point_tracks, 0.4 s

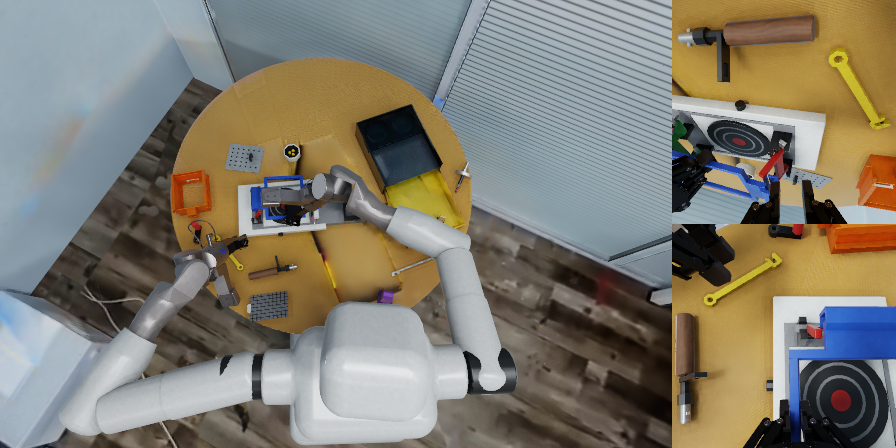R -155 -20 1198, -56 29 77, -9 -95 29, 10. L -276 41 1135, 14 -23 96, -97 15 18, 20. Camera 1227, 0 -31 -95
0: (304.5, 204.4, 1.105)
1: (284.9, 222.1, 1.194)
2: (284.4, 212.8, 1.202)
10: (222.1, 250.7, 1.019)
11: (233.2, 239.4, 1.138)
12: (246.0, 237.5, 1.131)

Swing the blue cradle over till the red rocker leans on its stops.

0: (306.8, 204.3, 1.108)
1: (288.0, 220.4, 1.200)
2: (287.7, 214.1, 1.206)
10: (222.2, 250.7, 1.019)
11: (233.0, 239.4, 1.138)
12: (246.2, 237.4, 1.131)
